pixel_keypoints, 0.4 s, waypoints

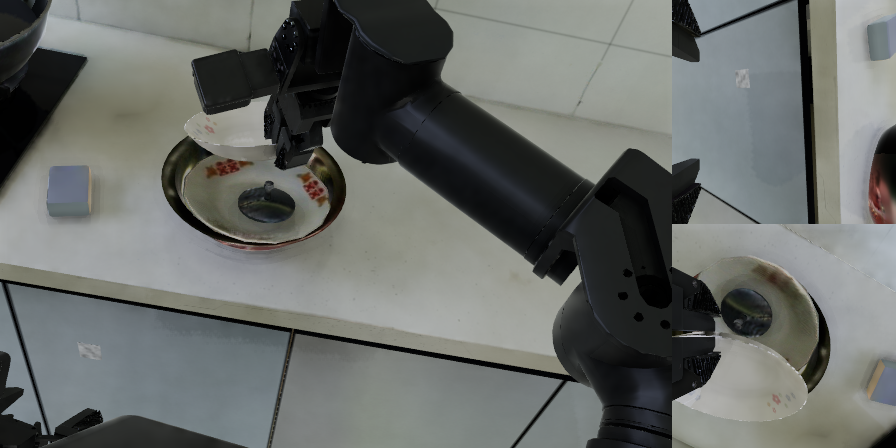R -69 -95 818, -30 33 90, -34 -91 23, 5. L -338 213 807, 12 -13 98, 96 25 -8, 82. Camera 708, 17 -69 -70

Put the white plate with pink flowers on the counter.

R469308495447392497442370495
